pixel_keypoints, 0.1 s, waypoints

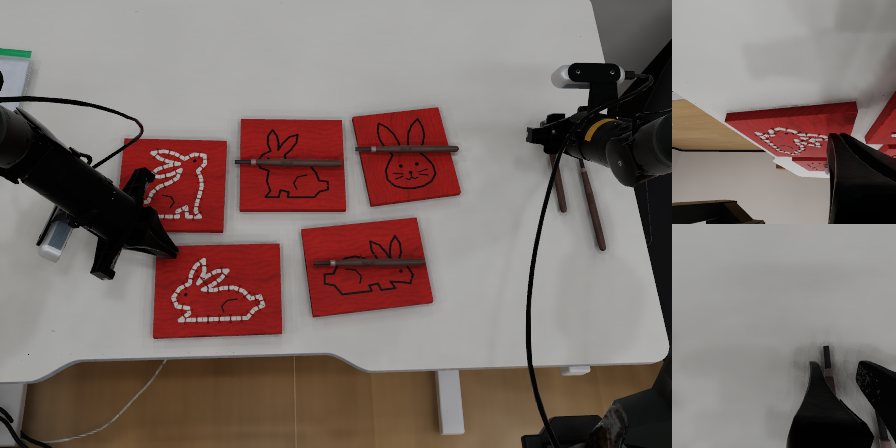R 321 -137 970, -11 -25 96, 99 -1 11, 34. L -216 33 848, 53 50 68, 21 -86 47, 0. Camera 851, 9 -37 -92

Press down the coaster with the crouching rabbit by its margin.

R754380516696364514735365514 L258471513333533513328554513
